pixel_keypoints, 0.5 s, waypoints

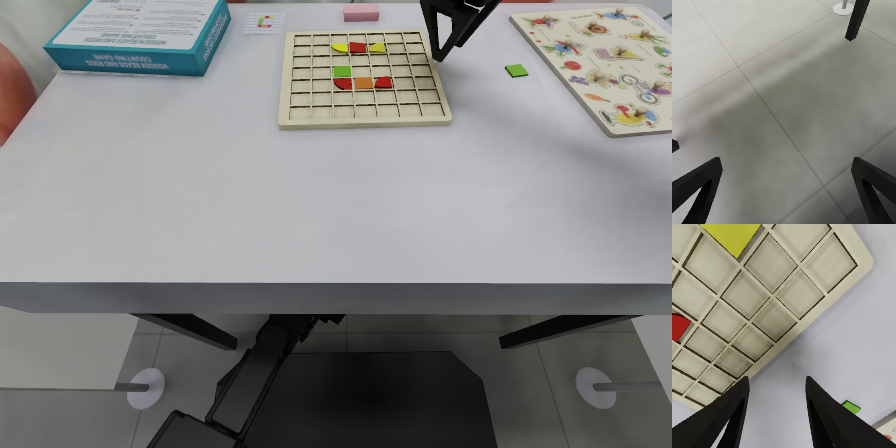R 152 -241 401, 2 49 87, 71 -62 34, 43. L -15 124 678, 37 -28 88, 83 54 -18, 99. Base. Camera 274, -1 -49 -87

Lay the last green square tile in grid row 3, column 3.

R739099504656240520699225489 L469623500
